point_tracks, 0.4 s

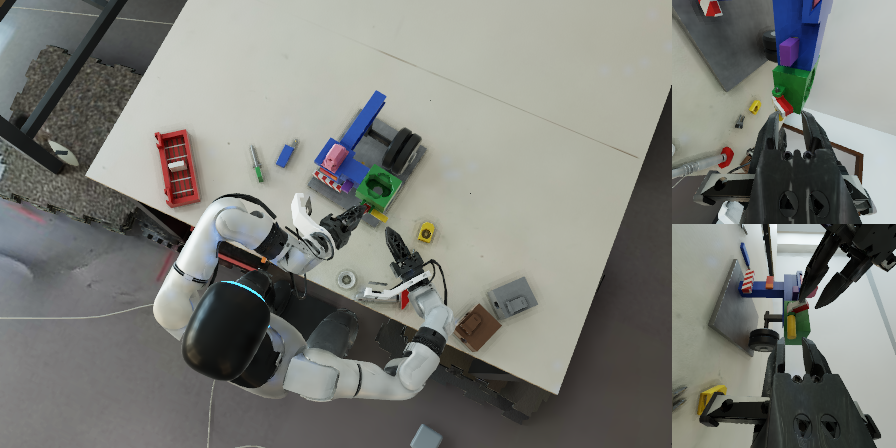R 112 19 1292, -47 -87 18, 2 -22 -98, 22. L 50 -22 1270, 69 -48 54, 23 -56 -79, 29. Camera 1398, 0 -23 -97
0: (417.1, 283.2, 1.270)
1: (388.2, 234.9, 1.313)
2: (390.3, 230.9, 1.272)
10: (319.4, 242.5, 1.205)
11: (363.1, 206.6, 1.250)
12: (356.8, 220.1, 1.289)

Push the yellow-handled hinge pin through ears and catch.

0: (417.2, 283.1, 1.270)
1: (388.2, 235.0, 1.313)
2: (390.3, 230.8, 1.271)
10: (322.5, 237.1, 1.195)
11: (366.5, 200.9, 1.240)
12: (360.0, 214.8, 1.279)
